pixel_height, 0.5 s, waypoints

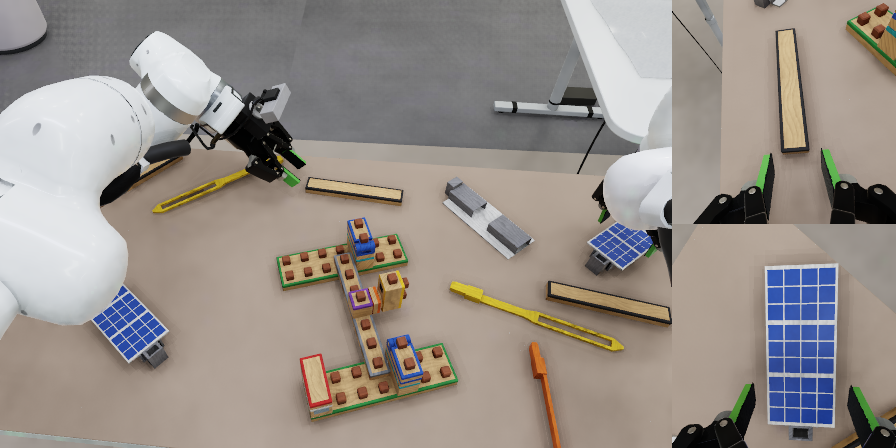R 501 684 537, 17 98 11, 57 -1 -82, 88. L -80 695 704, 69 71 -14, -19 0 -98, 48. Camera 738, 0 77 64, 100 0 0

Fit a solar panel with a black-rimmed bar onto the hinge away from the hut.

R622243026501500501500 L306180021501499500501
